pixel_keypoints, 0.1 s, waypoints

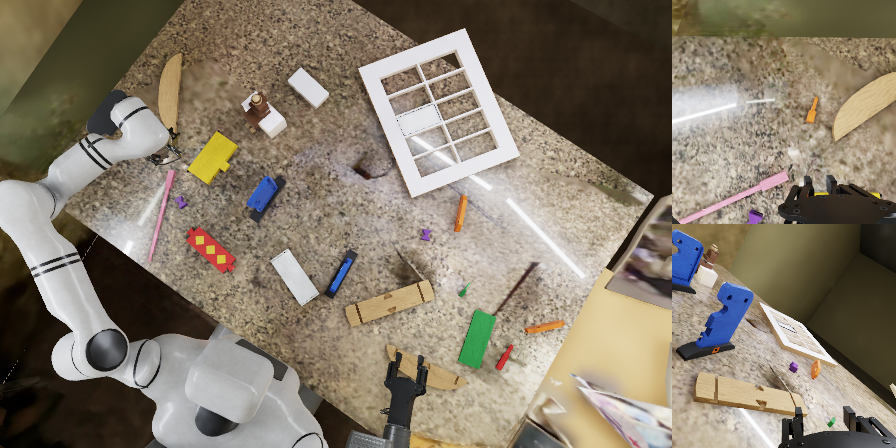R 161 300 1022, 23 -89 40, 83 -3 -56, 48. L -392 -172 1085, -20 -1 98, 56 -82 11, 21. Camera 1163, 1 -11 -99

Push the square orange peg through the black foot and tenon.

R563789499558700501589706498 L312368528329368525316391525
